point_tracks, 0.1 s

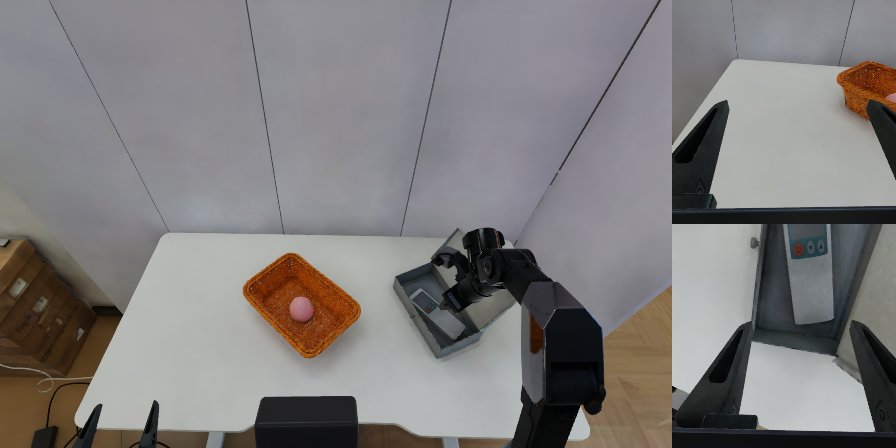R 278 177 828, -13 42 90, 84 -44 33, 68. L -370 329 614, -6 -75 66, 100 -8 0, 97. Camera 898, 0 -69 -73
0: (478.4, 285.3, 0.720)
1: (439.5, 308.2, 0.813)
2: (466.6, 289.5, 0.842)
10: (99.1, 498.0, 0.535)
11: (158.7, 408.9, 0.614)
12: (92.3, 414.1, 0.614)

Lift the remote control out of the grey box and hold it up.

0: (464.1, 275.7, 0.794)
1: (430.9, 303.1, 0.878)
2: (453.9, 285.1, 0.914)
